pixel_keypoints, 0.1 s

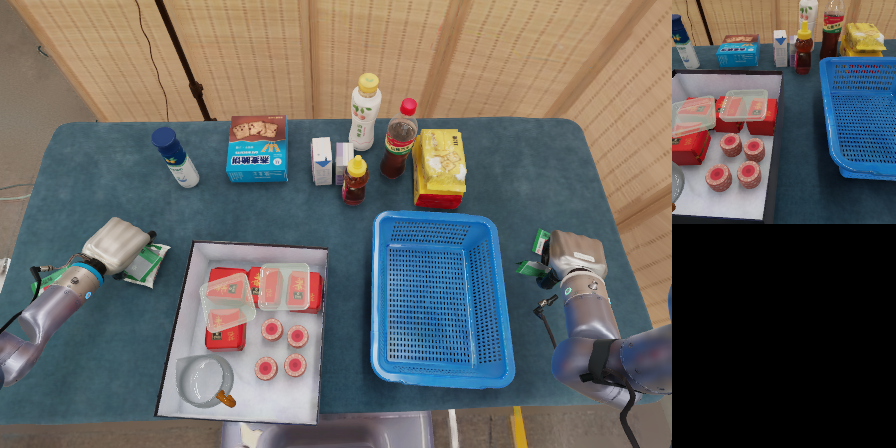R 391 89 740, -27 34 90, 32 -85 42, 2, tips -17 91 112, -32 101 126, -34 80 85, -48 80 71, -62 79 58. L -425 73 824, -18 35 92, 46 -79 39, 72, tips -6 79 132, 8 140 143, 19 78 94, 34 77 79, 51 79 68. Camera 831, 2 -42 -91

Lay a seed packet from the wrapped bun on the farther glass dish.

R748535479694570482694558479t500500500i500501501 L282525503316524504285581501t500500500i500499500m500500500
